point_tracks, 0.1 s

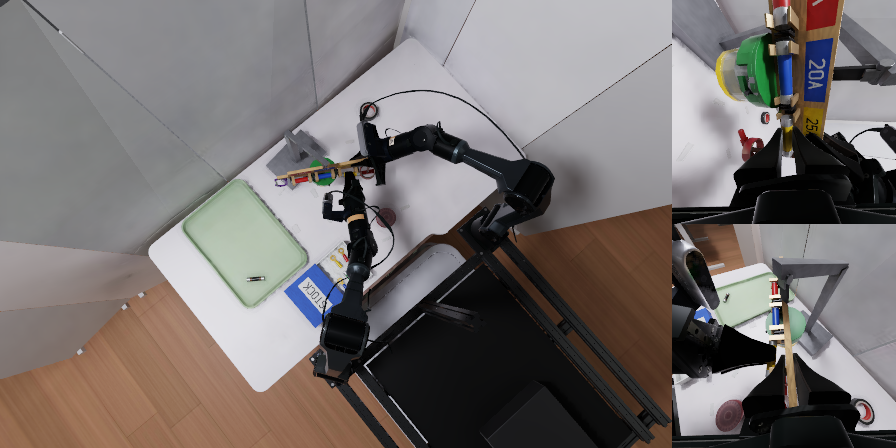R 52 -170 1084, -74 17 65, -15 -98 9, 9. L 35 -132 1106, -15 -89 43, 5 -44 -90, 12. Camera 1284, 0 -14 -99
0: (391.0, 149.5, 1.006)
1: (355.7, 167.4, 1.082)
2: (354.1, 157.3, 1.085)
10: (355.8, 214.5, 1.055)
11: (348.9, 174.0, 1.092)
12: (348.0, 180.3, 1.121)

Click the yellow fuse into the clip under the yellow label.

0: (391.0, 151.1, 1.007)
1: (355.6, 168.1, 1.083)
2: (354.4, 161.2, 1.086)
10: (355.8, 214.7, 1.055)
11: (348.8, 175.3, 1.097)
12: (348.2, 179.2, 1.115)
